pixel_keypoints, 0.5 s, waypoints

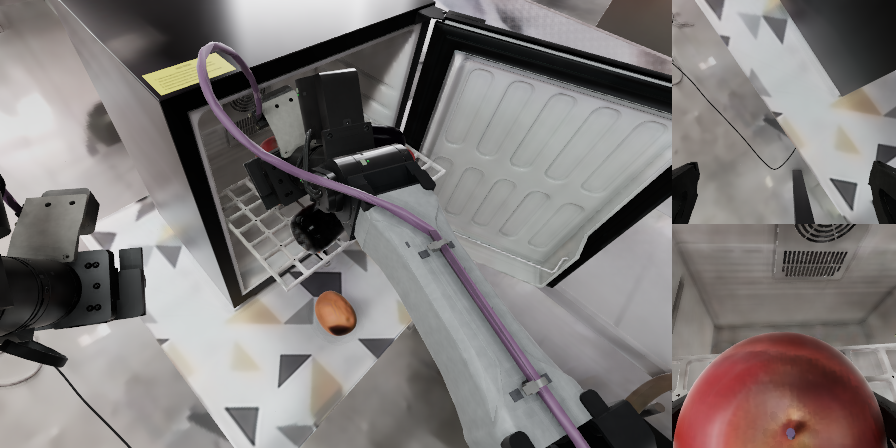R -80 -92 520, -49 -21 84, 80 -50 34, 79. L -272 72 392, -19 14 97, 97 -10 21, 90. Camera 697, 8 -60 -80

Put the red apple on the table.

R514456353426412326490366330 L186605500
